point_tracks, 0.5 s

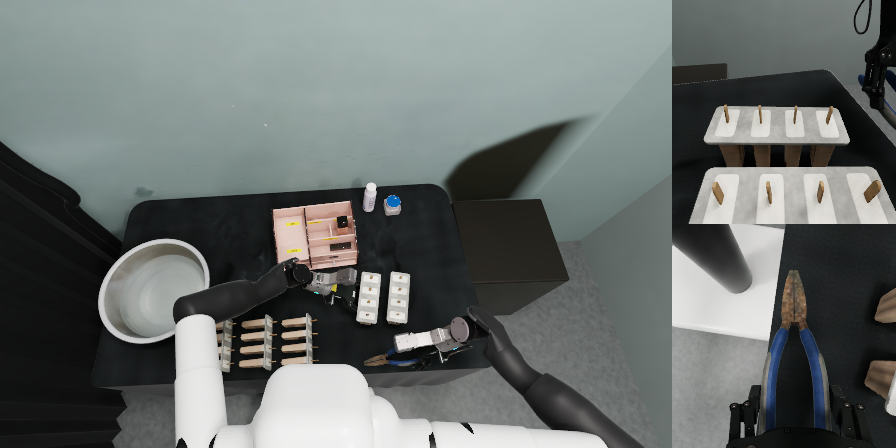R 220 380 1072, -42 50 76, -17 -86 47, 65. L 92 245 1192, 83 36 42, -14 87 -47, 72. Camera 1227, 0 -47 -88
0: (436.0, 342.8, 0.981)
1: (414.5, 368.1, 1.052)
2: (406.8, 338.4, 1.092)
10: (333.4, 288.4, 1.141)
11: (362.4, 312.6, 1.170)
12: (365.4, 285.5, 1.213)

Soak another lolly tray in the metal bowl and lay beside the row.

0: (436.0, 342.7, 0.981)
1: (414.0, 366.1, 1.055)
2: (407.2, 340.1, 1.090)
10: (333.7, 288.3, 1.141)
11: (363.5, 305.0, 1.182)
12: (364.9, 292.9, 1.201)
